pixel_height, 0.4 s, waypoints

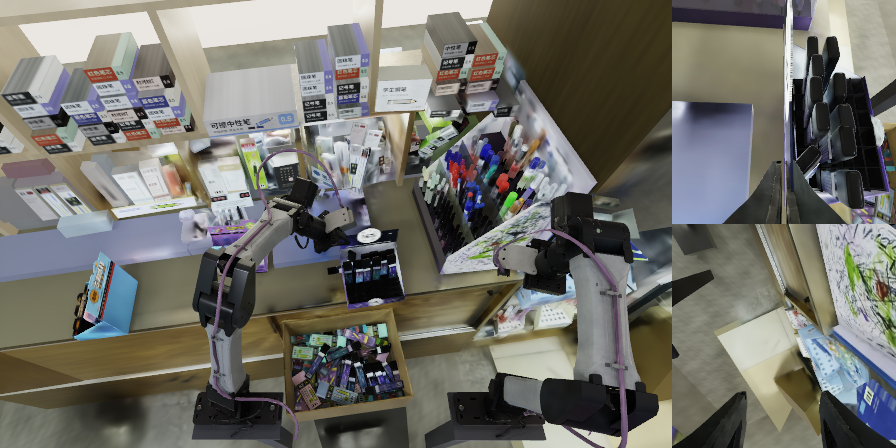R 396 733 354, 4 98 21, 25 -21 95, 40. L 0 857 527, 73 68 5, 15 -9 -99, 2. Camera 1016, -2 83 56, 100 3 0

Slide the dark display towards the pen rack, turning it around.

R530277284500500500499 L346237157507521499498
